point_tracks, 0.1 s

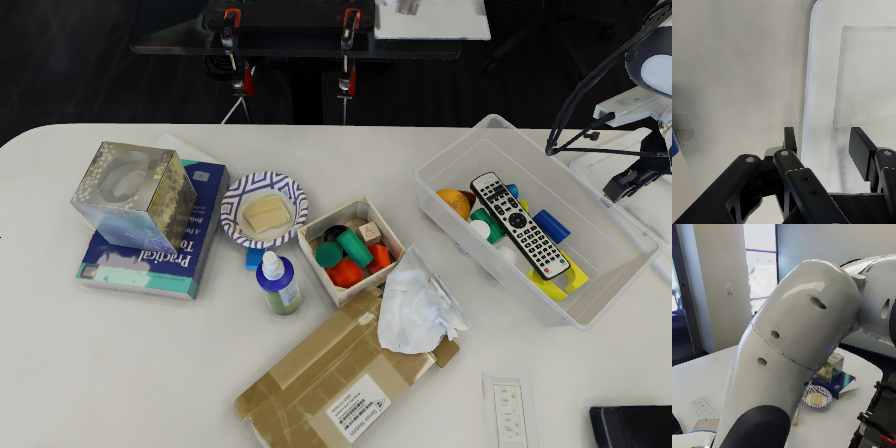R 493 -51 752, -1 45 90, 89 -40 21, 44. Camera 687, 0 -45 -89
0: (666.4, 154.1, 0.645)
1: (604.3, 201.8, 0.745)
2: (631.8, 187.6, 0.759)

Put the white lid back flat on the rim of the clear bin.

0: (662.2, 159.9, 0.655)
1: (602.1, 206.3, 0.756)
2: (629.4, 192.3, 0.769)
